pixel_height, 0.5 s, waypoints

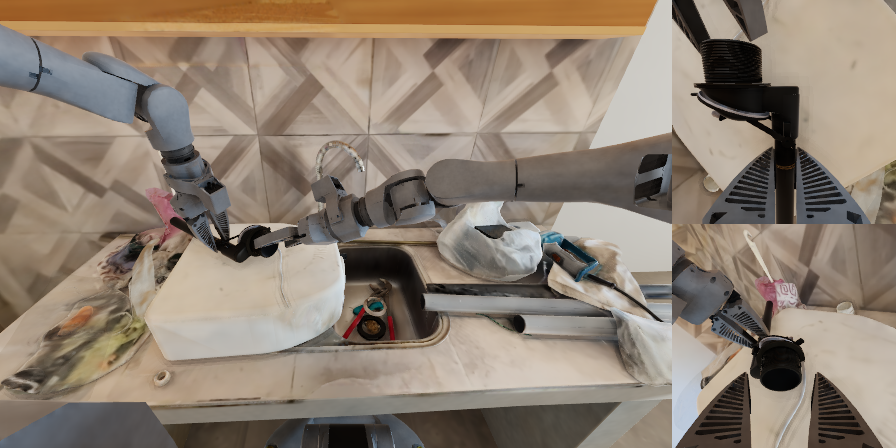R -145 360 531, -81 50 31, 56 47 69, 84. L -294 383 565, 2 98 21, -58 18 -80, 26. Base. Camera 560, 0 50 86, 100 0 0

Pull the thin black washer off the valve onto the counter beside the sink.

R264237199502500499502 L219243178500500500474 B500500500
